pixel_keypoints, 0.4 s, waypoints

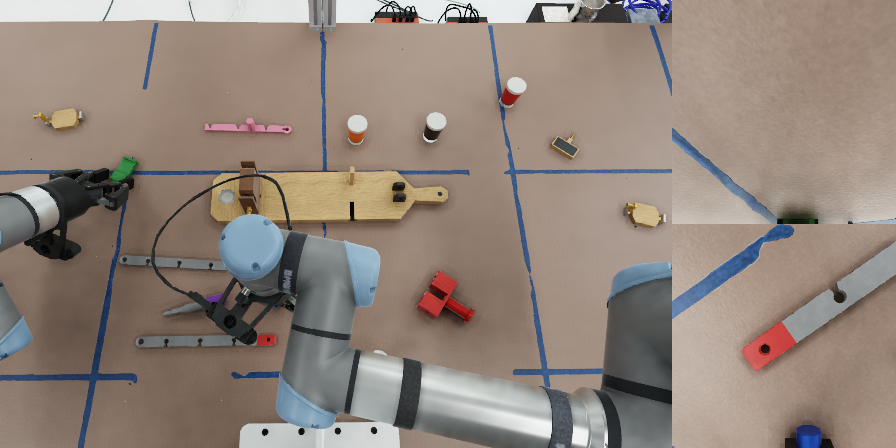R -105 134 802, -1 35 94, -83 -53 19, 16. L -440 -90 875, 24 -37 90, -94 -34 11, 50. Camera 813, 2 -35 -94

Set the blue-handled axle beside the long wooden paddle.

R436586501448613502439603498 L237459504270424503297438504
